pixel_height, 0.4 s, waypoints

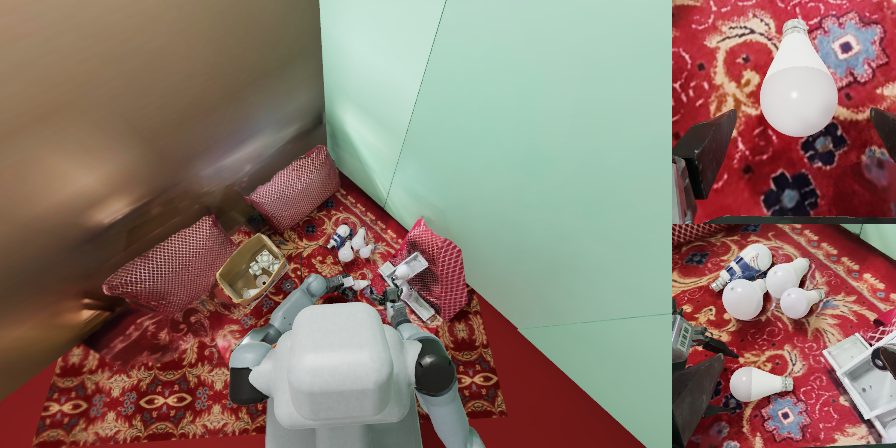R 193 1260 265, -19 60 78, 97 2 23, 101. L 83 1437 292, 62 77 16, 25 0 -97, 84. Camera 1484, -1 91 41, 100 1 0

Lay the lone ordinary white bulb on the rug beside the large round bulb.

L358285026500500500499
